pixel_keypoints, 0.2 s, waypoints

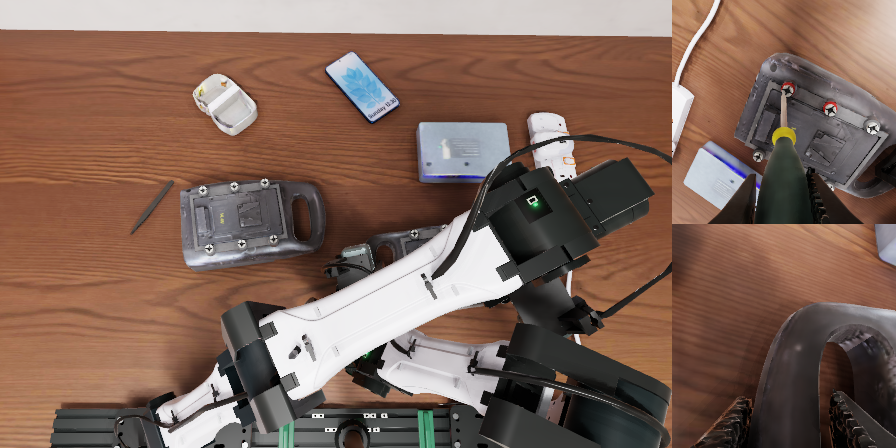R 57 78 772, 11 -54 83, 93 -25 -28, 34. L 207 55 572, 24 24 94, -84 54 8, 20. Camera 792, 1 -33 -94

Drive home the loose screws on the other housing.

R530647499528572494539568506 L681543510667581501670558513
